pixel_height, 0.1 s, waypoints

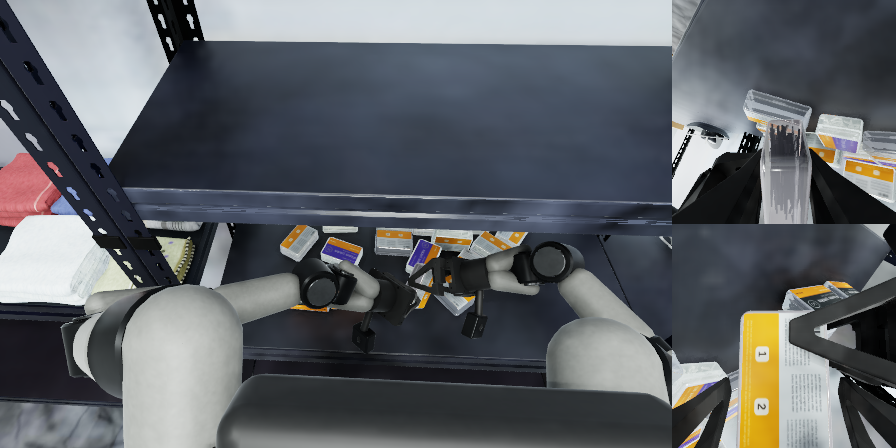R 166 680 403, -74 63 24, -67 -66 -33, 75. L 137 701 379, 66 69 31, -63 27 73, 29. Camera 783, -1 78 63, 100 1 0

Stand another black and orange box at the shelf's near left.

R424283102500500500504 L409298083500498500471
